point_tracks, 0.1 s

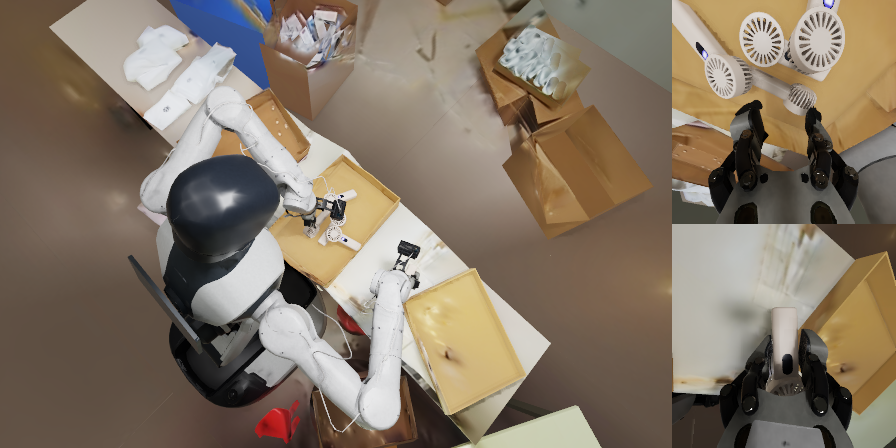R 250 181 1311, 39 -1 92, 87 32 -37, 37. L -76 -24 1378, 16 27 95, -20 95 -24, 55. Camera 1423, 0 -29 -96
0: (400.7, 281.8, 1.200)
1: (401.0, 273.6, 1.321)
2: (416.6, 279.7, 1.301)
10: (307.2, 206.9, 1.264)
11: (312.6, 227.2, 1.369)
12: (317.0, 207.5, 1.387)

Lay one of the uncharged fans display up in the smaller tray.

0: (408.0, 287.4, 1.202)
1: (412.8, 280.2, 1.317)
2: (422.2, 285.7, 1.302)
10: (313.1, 212.8, 1.261)
11: (318.7, 232.5, 1.366)
12: (324.4, 212.8, 1.382)
